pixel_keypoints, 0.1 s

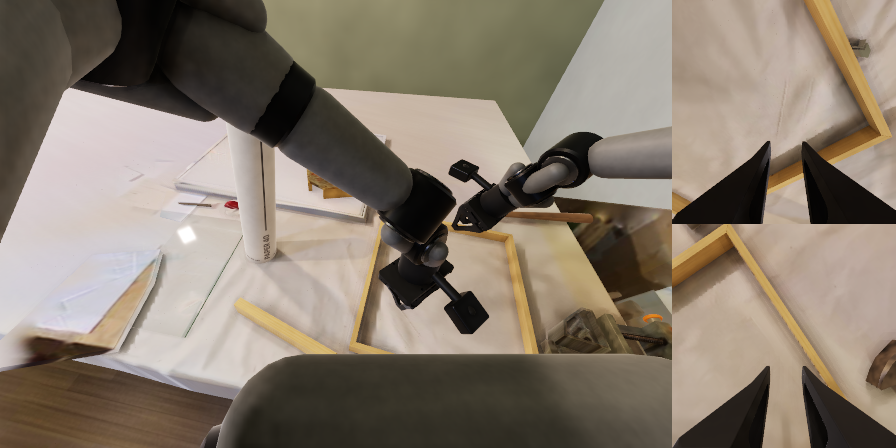R 282 -3 613, -29 39 87, 77 -45 45, 29. L 124 133 478, 1 71 71, -80 43 -41, 28. Base. Camera 495, 1 -70 -71

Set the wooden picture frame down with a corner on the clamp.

R677470475624511486641497484 L579532537554605534577587528 B500500500
